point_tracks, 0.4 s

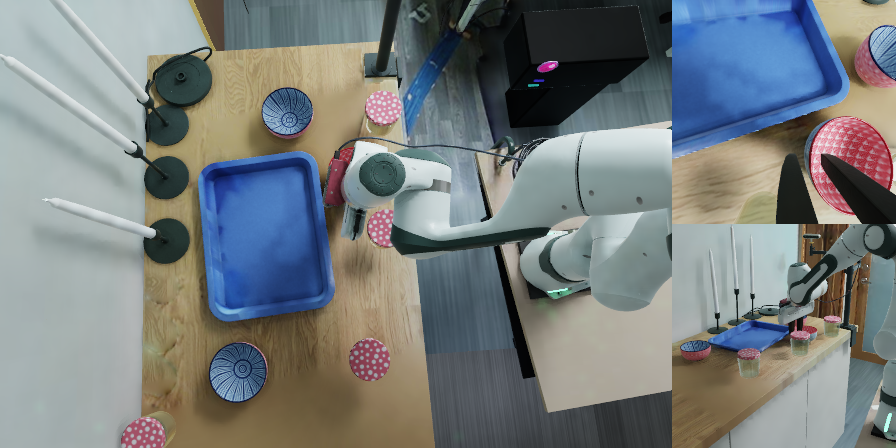R 33 -63 992, -12 4 99, 18 -98 6, 35. Camera 1020, 0 -19 -98
0: (359.0, 190.8, 0.873)
1: (348.0, 208.5, 0.990)
2: (352.1, 185.4, 0.994)

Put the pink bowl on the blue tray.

0: (358.5, 191.5, 0.883)
1: (348.8, 201.7, 1.001)
2: (350.3, 193.4, 1.002)
